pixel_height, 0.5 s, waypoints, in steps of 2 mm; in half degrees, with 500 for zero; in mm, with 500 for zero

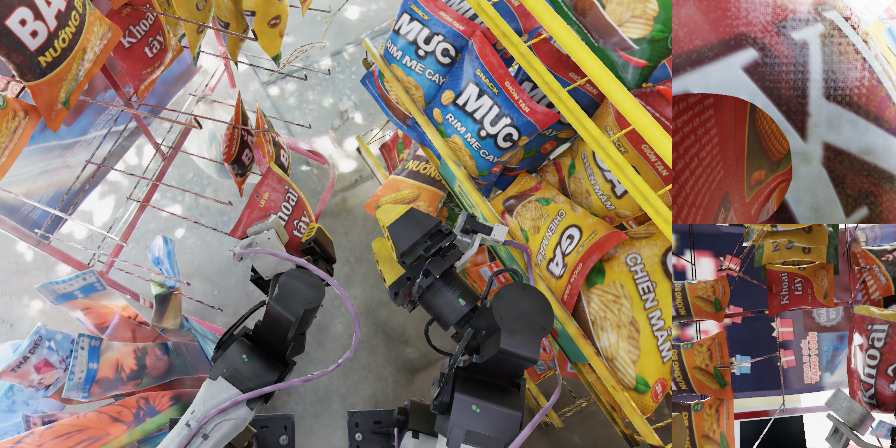R 67 538 183, -64 8 76, 4 100 -7, 91. L -49 695 228, 4 41 91, 86 -48 17, 56. Camera 1427, 2 94 34, 100 -2 0

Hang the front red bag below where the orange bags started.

R384232444500500500501 L282240357495496502497
